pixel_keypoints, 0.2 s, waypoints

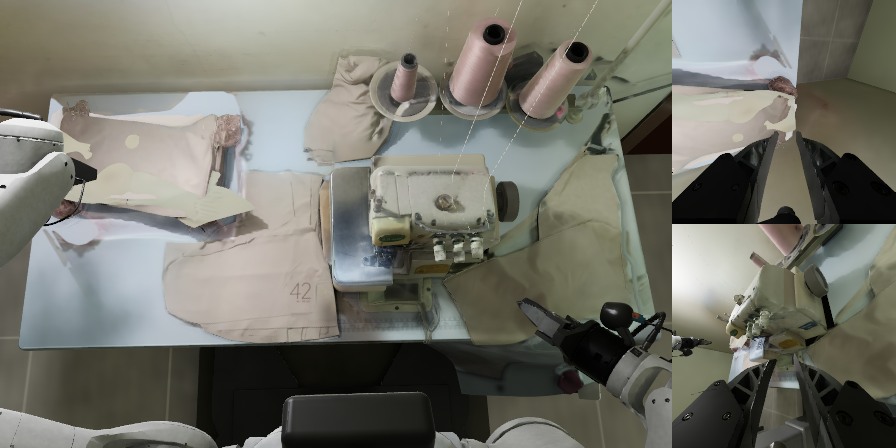R 301 129 880, -60 -44 67, 67 19 72, 28. L -472 -86 910, -38 -8 92, -92 -6 -38, 28. Camera 1064, 0 -27 -96

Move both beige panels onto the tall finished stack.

done
